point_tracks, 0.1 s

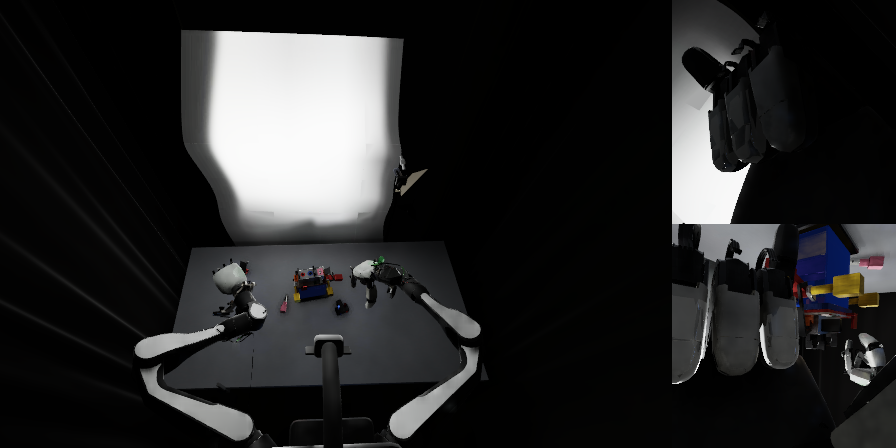R 100 274 1191, -44 82 37, 47 56 -68, 90, tips 24 135 75, 29 18 84, 25 75 10, 40 75 -2, 55 74 -17. L -357 211 1108, 20 -9 98, -66 -75 7, 40, tips 34 -106 71, 35 -41 73, 16 -73 11, 30 -72 -4, 44 -72 -18. Camera 1192, 3 -62 -79
0: (376.4, 270.3, 1.147)
1: (354.3, 284.0, 1.228)
2: (369.1, 303.9, 1.153)
3: (0.024, 0.135, 0.075)
4: (0.029, 0.018, 0.084)
5: (0.025, 0.075, 0.010)
6: (0.040, 0.075, -0.002)
7: (0.055, 0.074, -0.017)
10: (219.7, 291.6, 0.991)
11: (233.5, 275.3, 1.110)
12: (243.8, 287.7, 1.106)
13: (0.034, -0.106, 0.071)
14: (0.035, -0.041, 0.073)
15: (0.016, -0.073, 0.011)
16: (0.030, -0.072, -0.004)
17: (0.044, -0.072, -0.018)

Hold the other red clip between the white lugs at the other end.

0: (376.4, 270.4, 1.147)
1: (354.0, 283.5, 1.230)
2: (369.4, 304.4, 1.152)
4: (0.030, 0.018, 0.084)
10: (213.4, 291.9, 1.001)
11: (228.2, 275.2, 1.121)
12: (240.8, 287.1, 1.112)
